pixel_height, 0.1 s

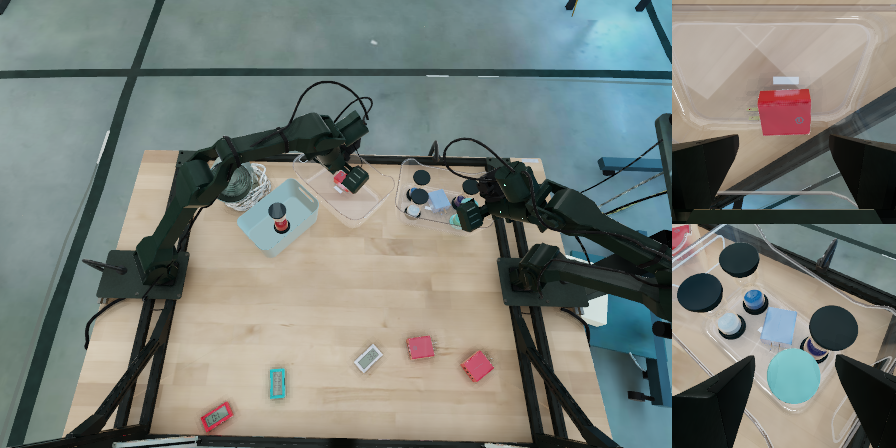R 350 799 428, -31 78 54, 87 1 49, 60. L 20 843 539, 24 94 23, -71 1 71, 73. Camera 935, 1 91 41, 100 -1 0

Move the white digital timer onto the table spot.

R474201136500500500501 L341169106500500500501
